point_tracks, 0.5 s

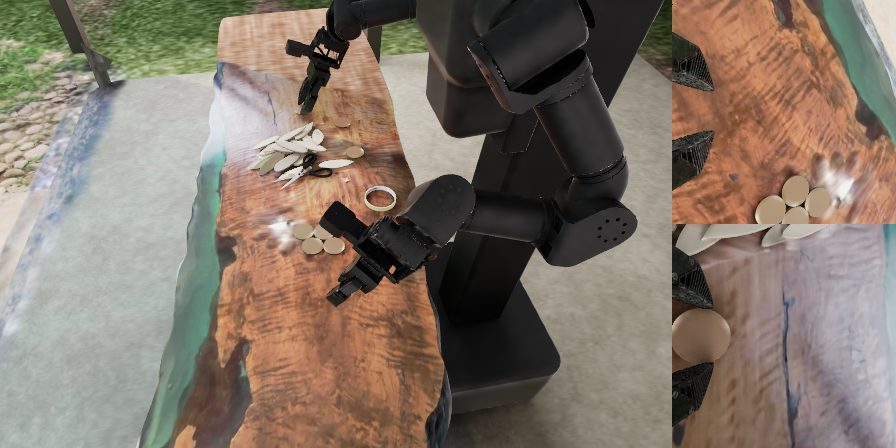R -115 -384 1539, -43 66 62, -17 -74 66, 53. L 1 134 956, -42 40 81, 50 -64 58, 40. Camera 917, 0 -66 -75
0: (315.9, 78.2, 1.465)
1: (302.8, 115.3, 1.515)
2: (300.1, 102.7, 1.563)
10: (363.7, 270.1, 0.859)
11: (343.8, 278.3, 0.974)
12: (329.2, 299.3, 0.939)

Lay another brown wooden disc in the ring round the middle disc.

0: (322.9, 77.9, 1.463)
1: (309.9, 114.8, 1.514)
2: (306.6, 103.1, 1.559)
